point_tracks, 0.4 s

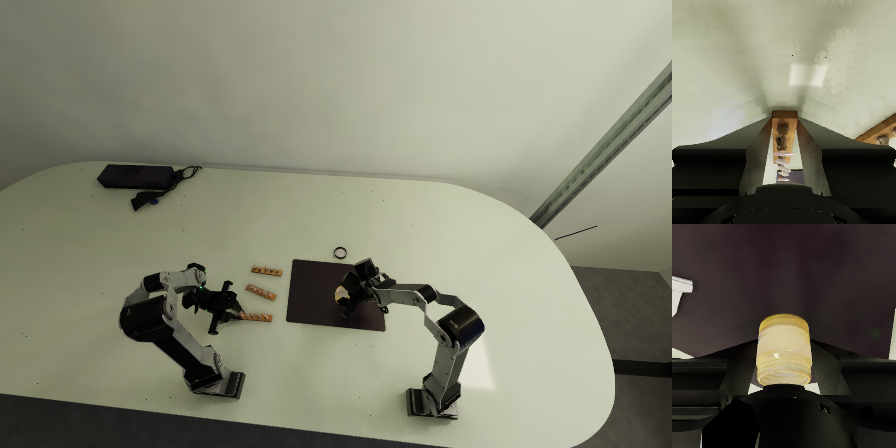R 24 245 929, -51 29 81, -51 66 -55, 48. L -316 300 893, 48 56 68, 3 -78 62, 21. Camera 905, 3 -63 -78
0: (363.8, 292.9, 0.832)
1: (348.0, 287.8, 0.948)
2: (338.1, 303.8, 0.911)
10: (211.1, 301.8, 0.812)
11: (241.4, 309.2, 0.906)
12: (238.3, 321.4, 0.880)

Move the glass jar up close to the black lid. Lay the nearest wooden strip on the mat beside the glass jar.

0: (364.3, 291.0, 0.822)
1: (345.0, 291.0, 0.927)
2: (341.4, 296.7, 0.913)
10: (208.5, 298.9, 0.793)
11: (238.9, 309.9, 0.880)
12: (237.3, 316.0, 0.867)
